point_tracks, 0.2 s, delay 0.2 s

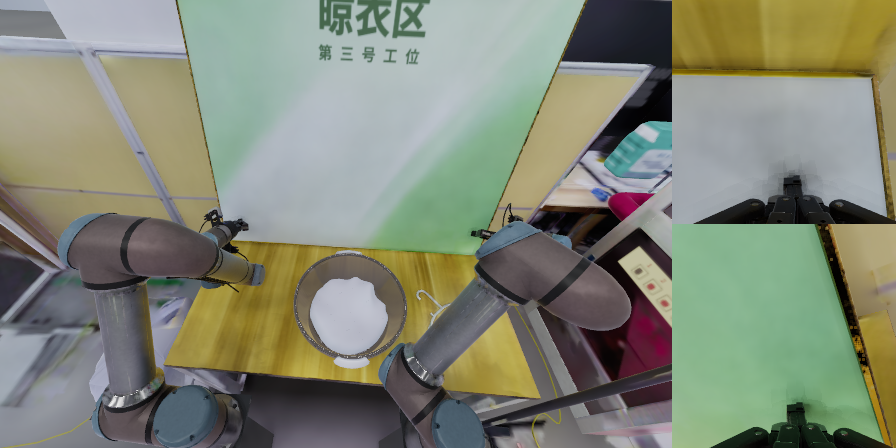R 585 42 1108, -42 -10 90, 86 27 43, 0. L -414 -10 1130, 3 -28 96, -100 -5 2, 0. Camera 942, 2 -69 -72
0: (502.9, 238.2, 1.000)
1: (473.2, 233.4, 1.104)
2: (476.2, 234.6, 1.112)
10: (228.0, 230.0, 1.015)
11: (237.5, 221.5, 1.130)
12: (242.1, 221.8, 1.130)

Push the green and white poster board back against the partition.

0: (499.4, 231.8, 1.024)
1: (470.7, 227.7, 1.128)
2: (473.7, 229.0, 1.137)
10: (231.2, 223.2, 1.040)
11: (240.1, 215.7, 1.155)
12: (244.7, 215.9, 1.155)
